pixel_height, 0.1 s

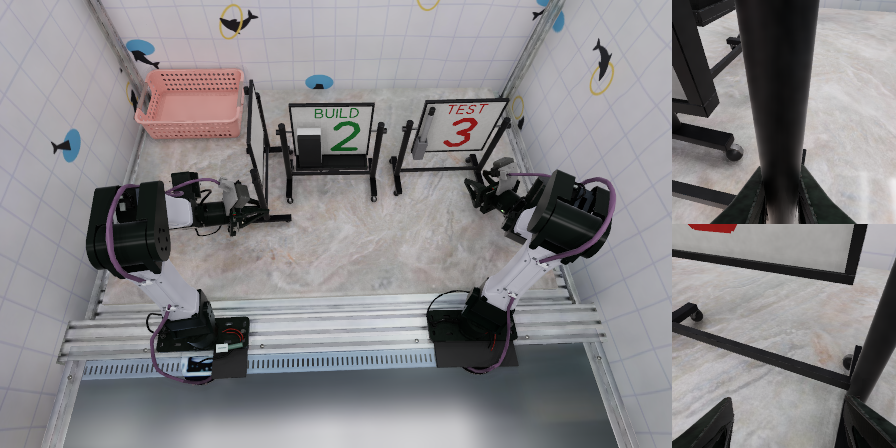R 383 802 579, -44 28 85, 89 2 46, 59. L -168 800 481, 92 27 30, 31 0 -95, 16. Camera 881, 1 88 48, 100 -2 0

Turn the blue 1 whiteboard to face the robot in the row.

R477179078500500500499 L254207082499481500484
